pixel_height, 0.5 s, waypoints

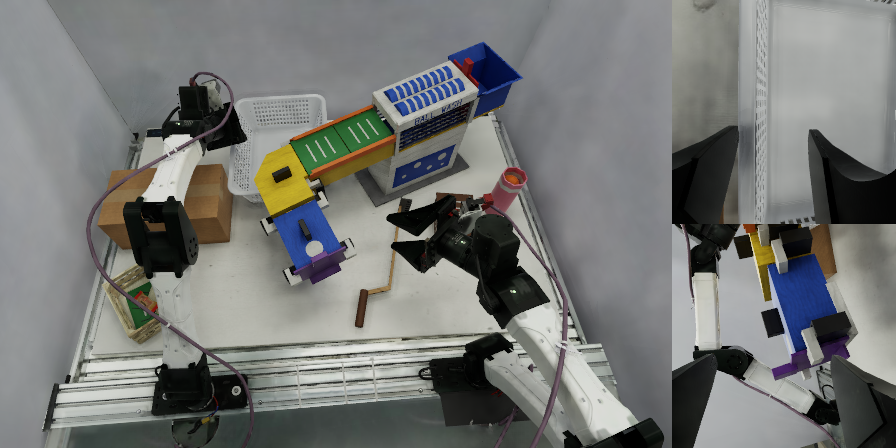R 115 680 385, -67 26 69, 19 96 -19, 83. L -281 790 735, 14 64 75, 96 -27 5, 51. Camera 932, -1 86 51, 100 1 0

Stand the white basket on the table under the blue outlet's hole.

R398231252500500500501 L230135140504499501501
